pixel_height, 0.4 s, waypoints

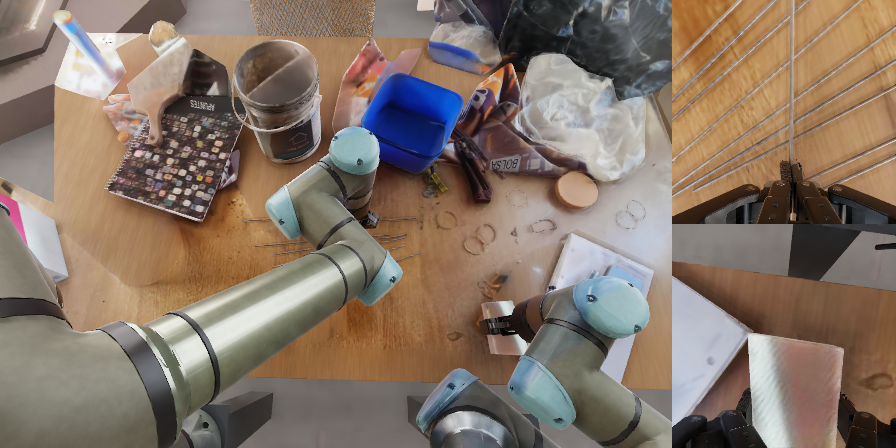R 342 748 60, 0 100 0, -100 0 -9, 65. L 27 755 292, 0 100 0, -92 0 39, 3. Camera 794, 0 93 36, 100 1 0

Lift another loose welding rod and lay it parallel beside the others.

R503327045501500500483 L353269036500570500497
